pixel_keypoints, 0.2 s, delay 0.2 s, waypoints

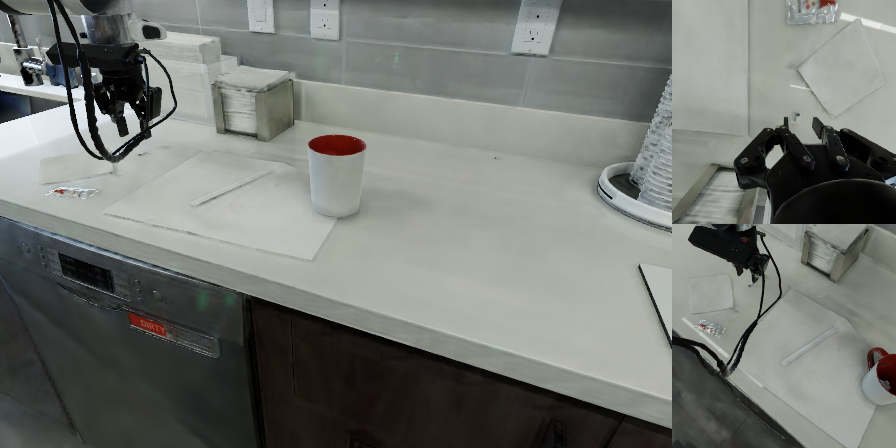R -404 -184 862, -3 85 52, -98 -14 17, 48. Camera 352, 2 -85 -52

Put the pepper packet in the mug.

R289271512319365511287360514
